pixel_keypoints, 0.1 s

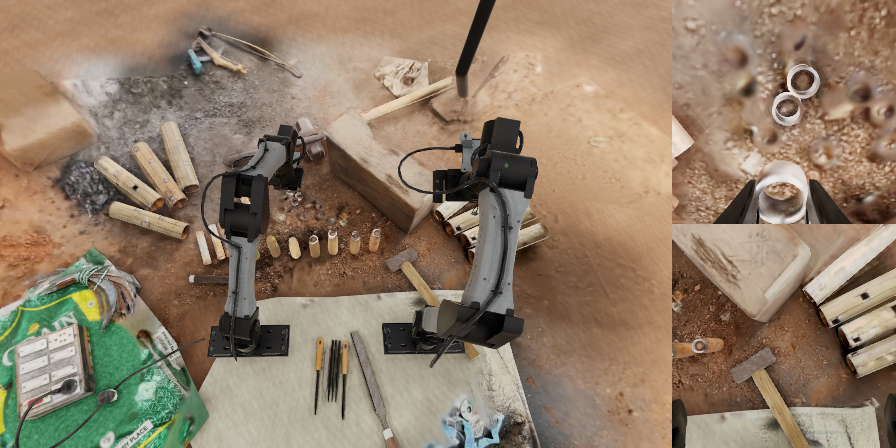R 275 -75 785, 1 2 100, 100 1 -1, 98. L -153 -114 1143, 1 37 93, 99 9 -4, 25. Camera 1064, 0 -46 -89

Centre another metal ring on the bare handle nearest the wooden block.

R642439500595450500648451500 L443435409455463419444460420
